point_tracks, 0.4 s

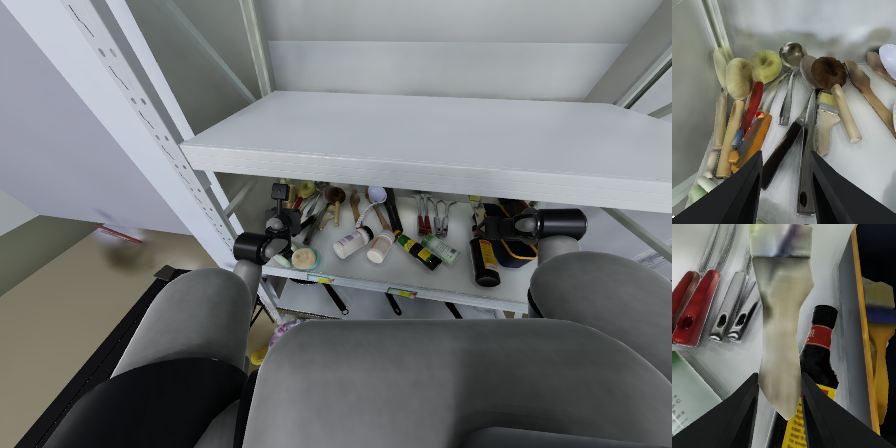R 489 17 620, 6 5 100, 100 6 -6, 30. L -140 -38 615, 12 -37 92, 99 9 -9, 34. Base. Camera 574, 0 -70 -72
0: (517.2, 228.0, 0.500)
1: (476.4, 228.7, 0.621)
2: (492.2, 229.6, 0.618)
10: (278.3, 226.6, 0.505)
11: (301.2, 213.3, 0.613)
12: (285.1, 211.8, 0.618)
base: (0.000, 0.000, 0.000)

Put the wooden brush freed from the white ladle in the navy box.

0: (537.1, 231.2, 0.494)
1: (497.7, 231.7, 0.614)
2: (504.2, 232.1, 0.612)
10: (278.3, 226.5, 0.505)
11: (301.3, 213.2, 0.612)
12: (285.0, 211.8, 0.618)
